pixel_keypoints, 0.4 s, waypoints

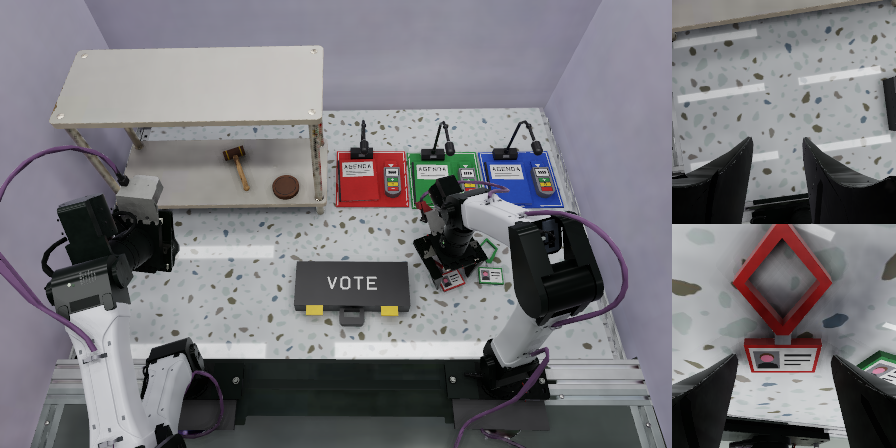R 262 120 1021, 3 51 86, 93 -32 16, 75. L -310 39 815, 11 -31 95, 99 10 -8, 43. Camera 964, -2 -49 -87

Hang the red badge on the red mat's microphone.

R626543500604584504625572497 L294573500347535500312529500
